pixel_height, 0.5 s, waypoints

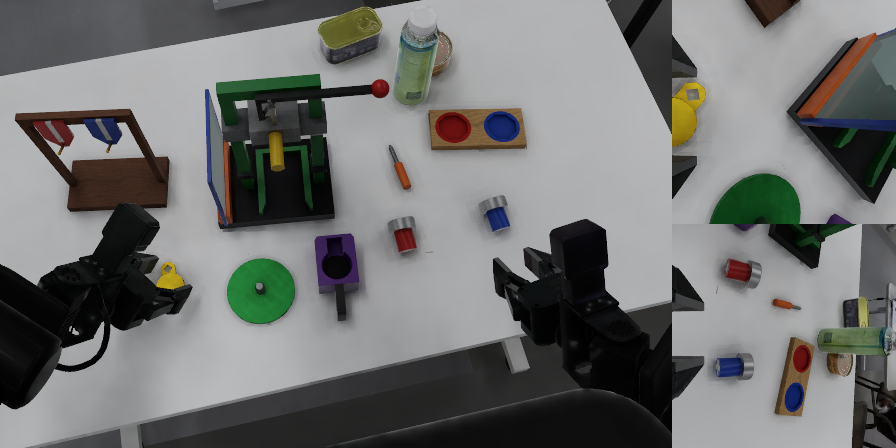R 227 783 277, -25 64 73, 94 0 33, 35. L -236 874 290, 36 82 44, 77 0 -64, 60. Camera 900, 0 92 39, 100 0 0

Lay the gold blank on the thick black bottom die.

R516266117500500500501 L170282021500501500489
